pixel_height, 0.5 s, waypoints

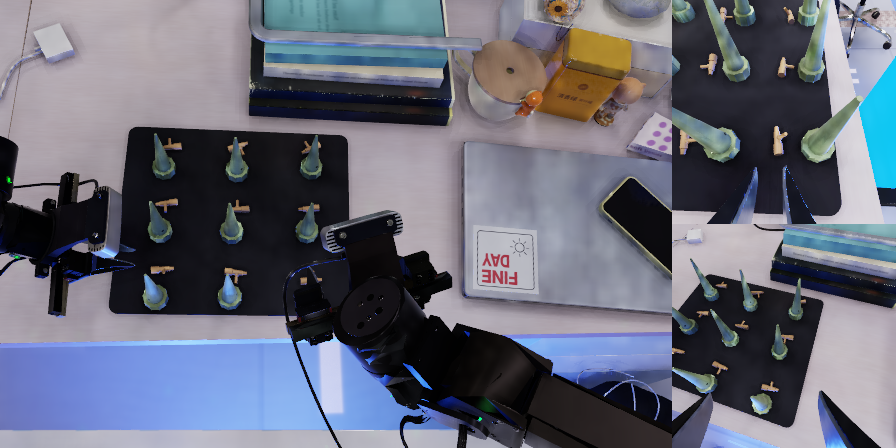R 86 682 235, -26 62 74, 94 0 34, 70. L -167 802 279, 76 64 4, 5 0 -100, 17. Camera 849, 10 92 38, 99 -11 0

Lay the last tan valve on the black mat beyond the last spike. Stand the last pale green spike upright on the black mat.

R343267167500499499501 L094245095500502499499
